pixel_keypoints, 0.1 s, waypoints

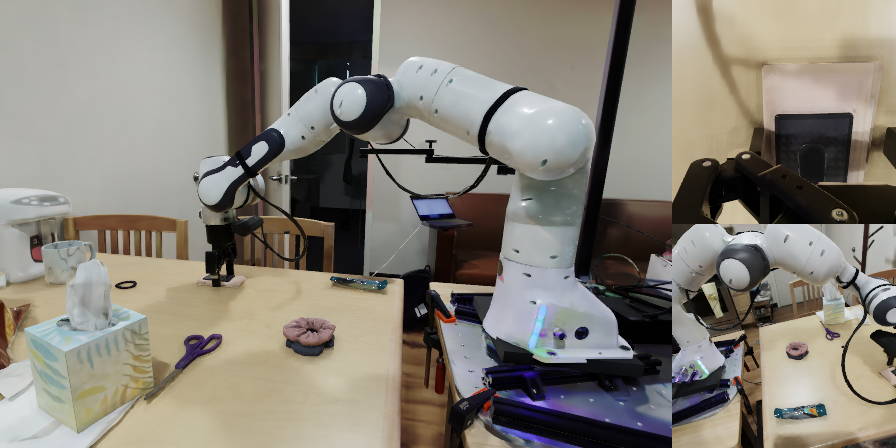R -319 161 1009, 0 98 21, -11 20 -97, 88. Camera 387, 2 -98 -22

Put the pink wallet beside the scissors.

R385525503392579486382591524
